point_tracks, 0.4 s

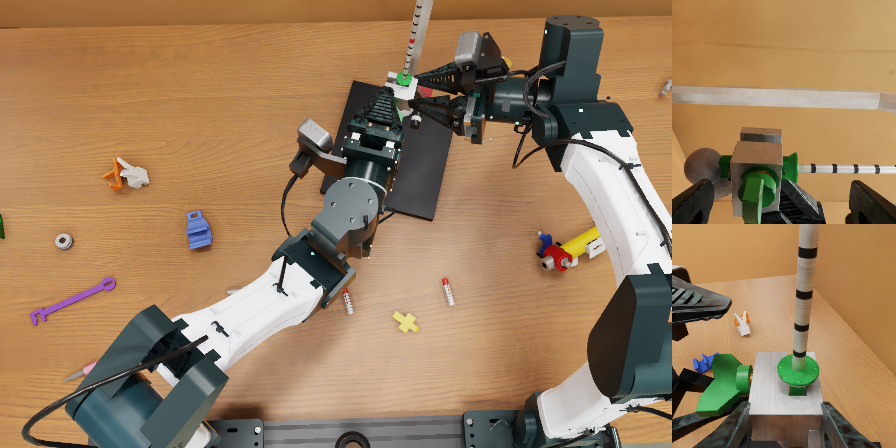R 109 -171 740, -94 -16 30, 25 -92 29, 35. L 63 -147 728, 27 -92 28, -3 -30 -95, 67. Camera 928, 0 -32 -95
0: (515.6, 100.8, 0.704)
1: (415.5, 110.4, 0.732)
2: (424.1, 74.3, 0.748)
10: (361.6, 194.3, 0.695)
11: (387.3, 91.2, 0.687)
12: (383.9, 125.0, 0.770)

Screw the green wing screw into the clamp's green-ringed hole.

0: (513.2, 101.9, 0.705)
1: (415.7, 101.4, 0.736)
2: (418.5, 88.2, 0.742)
10: (359.9, 200.1, 0.701)
11: (384.4, 98.1, 0.696)
12: (380.5, 132.1, 0.779)
